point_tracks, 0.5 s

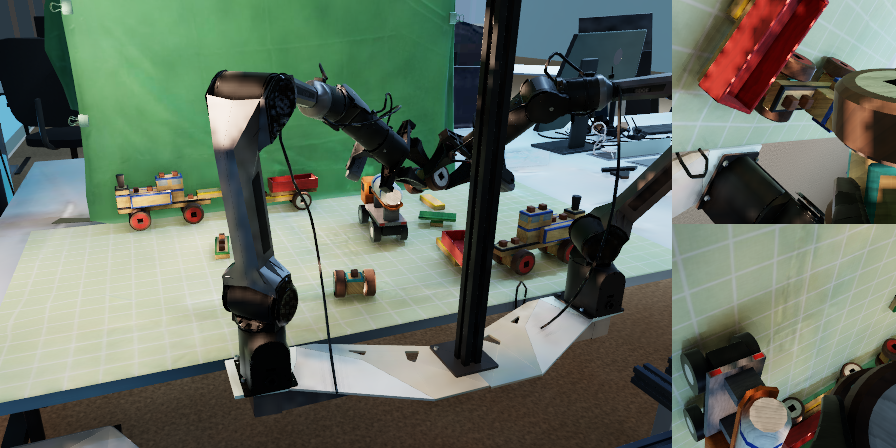R 194 -90 1014, -66 52 55, -75 -37 -55, 51. L 162 -94 1030, 72 46 52, 34 -88 32, 31. Camera 499, 0 -93 -36
0: (492.5, 136.5, 0.948)
1: (452.1, 183.3, 1.033)
2: (427.4, 167.3, 0.994)
10: (378.9, 139.9, 0.968)
11: (425.6, 163.0, 1.038)
12: (417.7, 186.0, 1.022)

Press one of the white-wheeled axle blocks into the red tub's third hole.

0: (492.5, 136.5, 0.948)
1: (455.5, 185.5, 1.039)
2: (423.7, 164.9, 0.989)
10: (379.4, 140.9, 0.967)
11: (425.3, 166.8, 1.035)
12: (419.2, 184.6, 1.023)
